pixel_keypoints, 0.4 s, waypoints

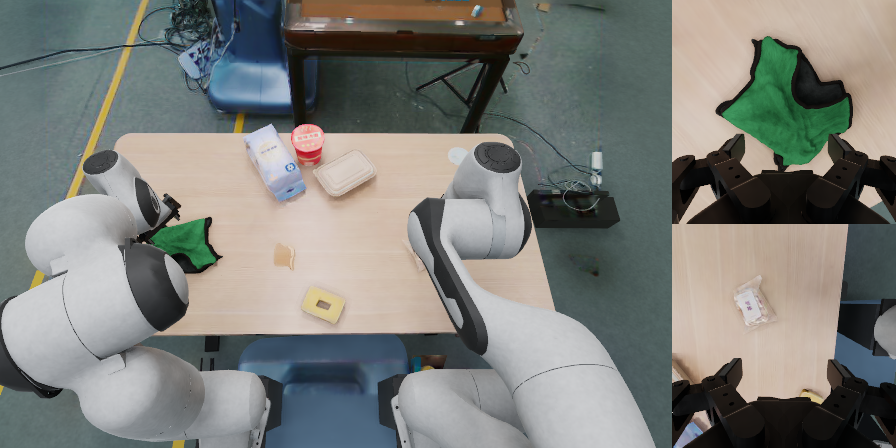R 243 37 877, 0 43 90, 3 90 -43, 85. L -475 15 1058, -2 43 90, -60 72 -35, 85. Camera 1105, 2 -42 -91

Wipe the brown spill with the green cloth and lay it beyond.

L311478504315529503343488503
